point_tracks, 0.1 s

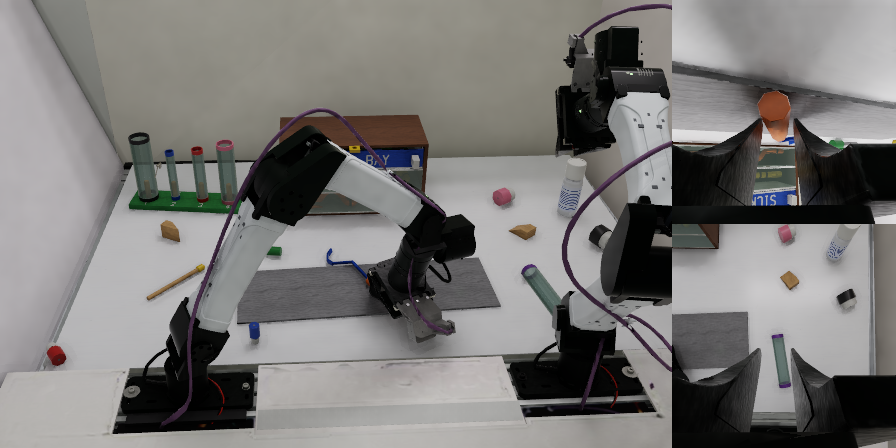R 386 -128 1147, -6 5 100, 100 -3 6, 27. L 85 125 1275, -17 62 77, -88 26 -41, 28. Camera 822, 0 -84 -55
0: (599.2, 133.9, 1.027)
1: (553.7, 147.3, 1.146)
2: (581.3, 146.7, 1.148)
10: (397.8, 253.5, 1.184)
11: (371.0, 295.3, 1.266)
12: (393.0, 287.6, 1.285)

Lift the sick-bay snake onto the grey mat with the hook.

0: (599.2, 133.9, 1.027)
1: (553.3, 147.3, 1.146)
2: (581.6, 146.6, 1.148)
10: (397.9, 251.8, 1.182)
11: (377.6, 291.9, 1.269)
12: (386.8, 288.7, 1.278)
